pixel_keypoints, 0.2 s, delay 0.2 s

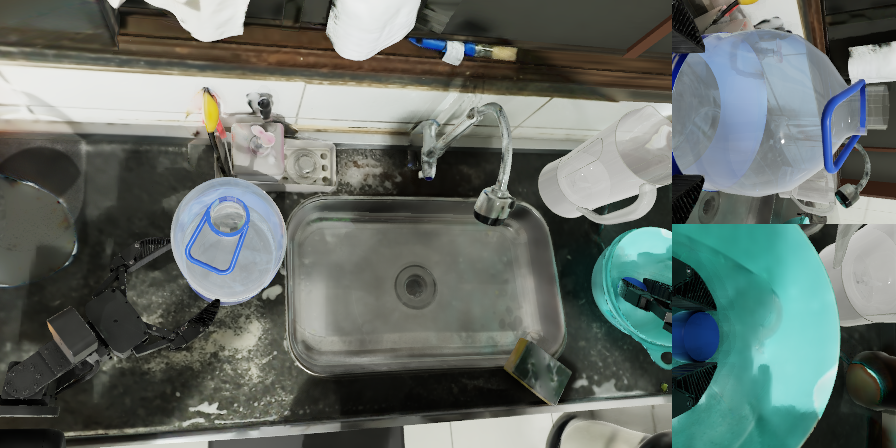R 595 123 945, -18 -31 93, 98 0 19, 46. L -197 64 692, 69 -52 50, 63 77 -7, 101. Camera 865, 19 -25 -95

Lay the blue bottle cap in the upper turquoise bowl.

R846634504777592502813591506 L290642500390612500341520500
